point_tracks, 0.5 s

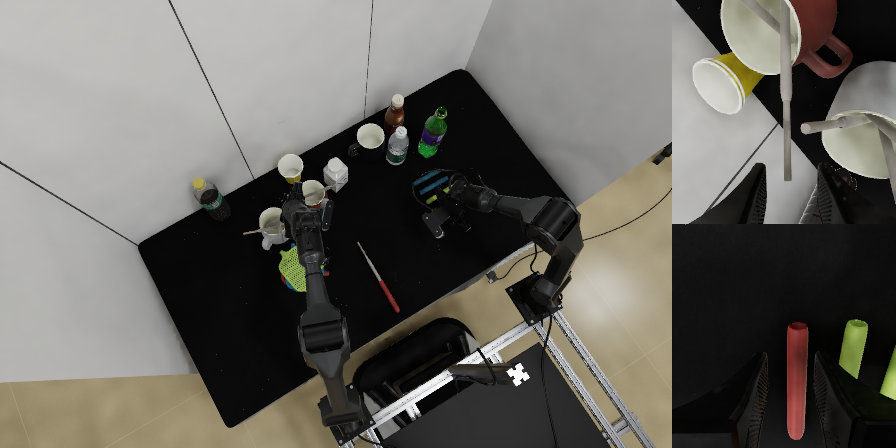R 331 -24 1388, 9 24 97, -56 -79 25, 26. L -126 -52 1252, -28 -24 93, -18 96 20, 28. Camera 1362, -1 -29 -96
0: (454.2, 204.6, 1.272)
1: (452.8, 222.1, 1.382)
2: (443.2, 209.9, 1.393)
10: (298.0, 214.6, 1.140)
11: (287.2, 213.3, 1.256)
12: (290.1, 195.7, 1.247)

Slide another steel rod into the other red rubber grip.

0: (453.6, 204.4, 1.278)
1: (452.4, 222.0, 1.388)
2: (442.5, 209.7, 1.400)
10: (296.0, 214.5, 1.144)
11: (286.5, 212.5, 1.260)
12: (289.5, 195.3, 1.251)
